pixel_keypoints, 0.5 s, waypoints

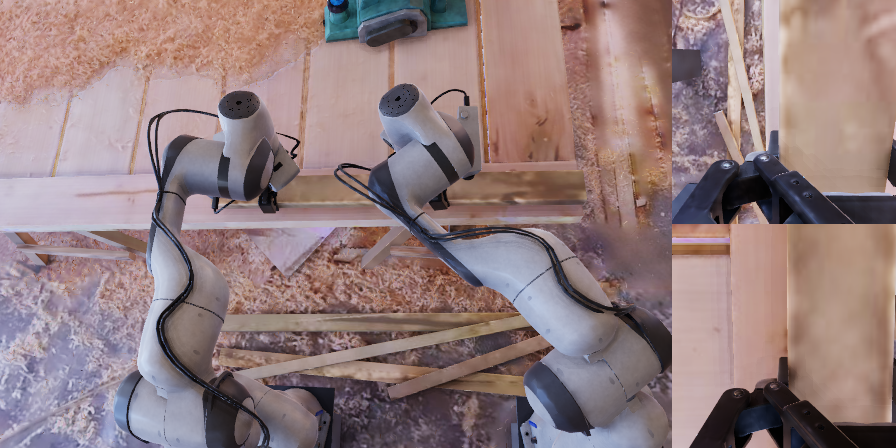R 229 -73 1191, 38 37 85, -5 92 -38, 69. L -135 -67 1247, 7 38 92, 4 -92 38, 69. Camera 1986, -15 -33 -93

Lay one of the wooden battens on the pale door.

R593408502605431497605462510 L430416506442439500440467513
